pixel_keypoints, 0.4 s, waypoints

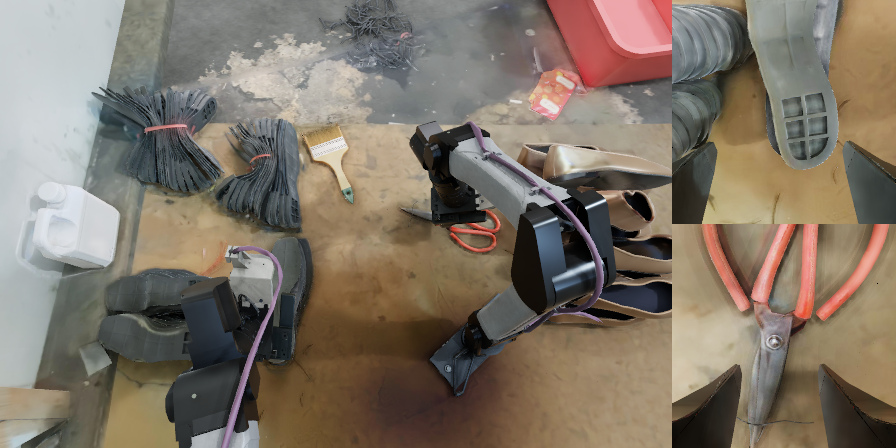R 242 -22 822, 45 36 82, -9 93 -36, 47. L -128 174 638, 5 -16 99, 100 8 -3, 77. Camera 821, 0 -33 -95

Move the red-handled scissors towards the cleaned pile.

R595461547608470541608515541 L404709500455657500396649500
